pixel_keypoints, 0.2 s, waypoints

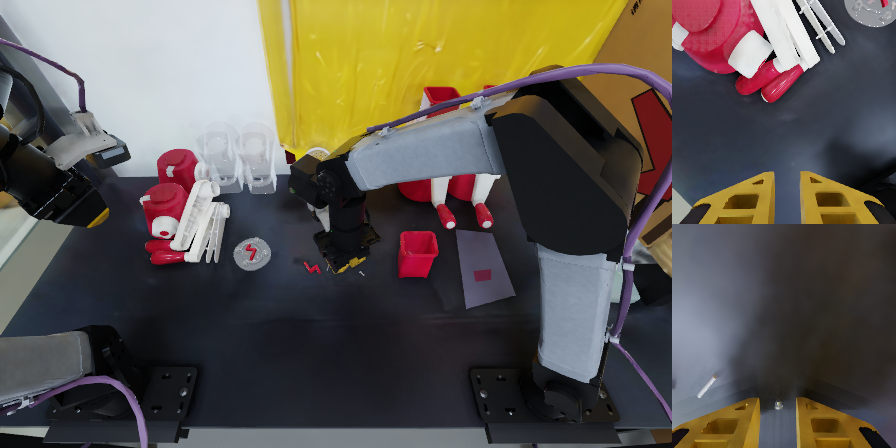R 19 77 597, 1 64 77, 88 -37 29, 14. L -347 -16 442, 15 45 88, 81 45 -37, 8. Camera 526, 1 -63 -78

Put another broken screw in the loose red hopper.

R511500503504562504515554501 L171405500266489502258478498
